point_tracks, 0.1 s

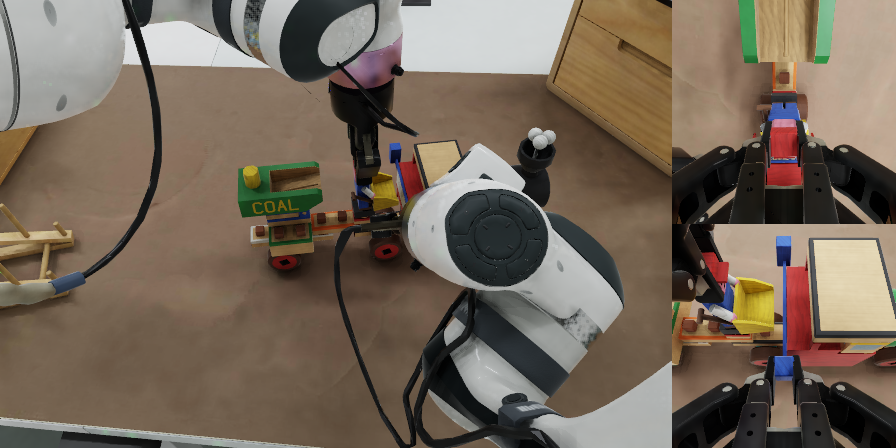R 104 -6 709, -4 -4 100, 99 -11 3, 17. L 37 -73 723, 5 60 80, -11 -79 60, 23. Camera 703, -4 -61 -79
0: (432.6, 222.8, 0.589)
1: (399.4, 221.3, 0.708)
2: (426.2, 218.4, 0.709)
10: (362.0, 102.6, 0.628)
11: (360.6, 159.9, 0.736)
12: (365.0, 182.6, 0.710)

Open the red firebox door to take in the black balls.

0: (432.0, 222.0, 0.588)
1: (393.0, 221.3, 0.707)
2: (431.5, 217.1, 0.709)
10: (362.4, 102.9, 0.627)
11: (360.2, 156.9, 0.740)
12: (366.2, 187.6, 0.704)
